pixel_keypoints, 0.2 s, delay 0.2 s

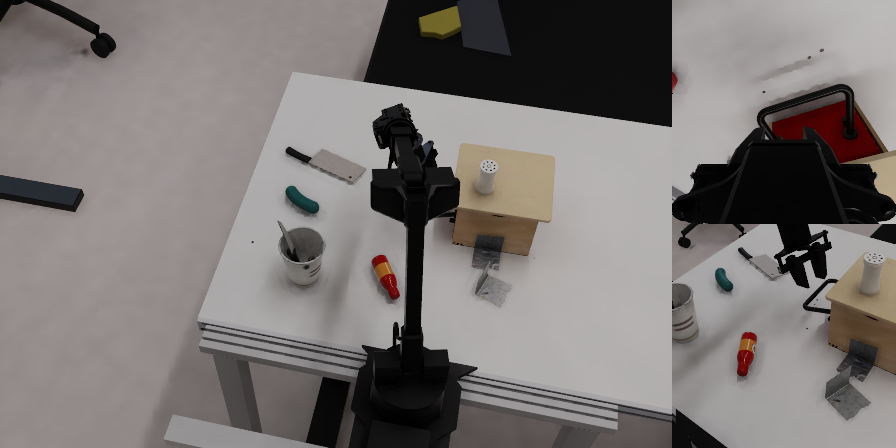R 150 -64 1340, 34 67 66, 52 -72 47, 31. Camera 1118, -1 -62 -79

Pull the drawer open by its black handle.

R567363511587455509595425510
